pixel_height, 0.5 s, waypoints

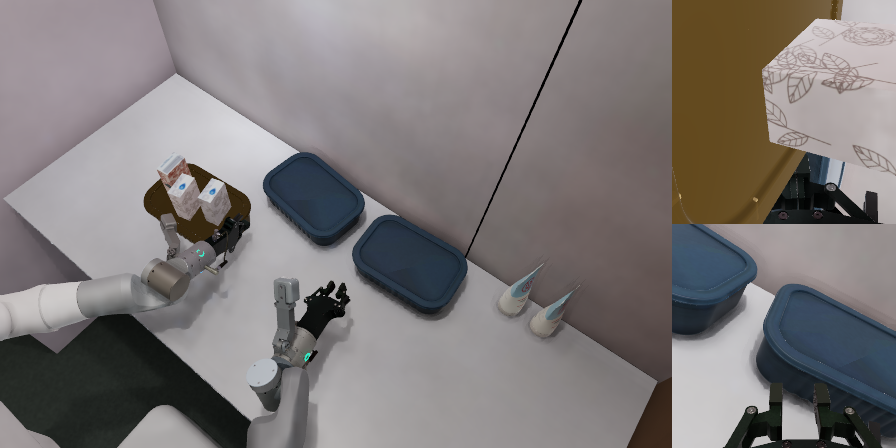R 5 1004 467, 47 21 86, 84 -41 -36, 21. L -213 1055 654, 48 42 77, 22 -91 36, 0. Camera 1120, 0 85 53, 100 0 0

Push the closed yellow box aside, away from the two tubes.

R336283105481509475499 L213206062500499501500
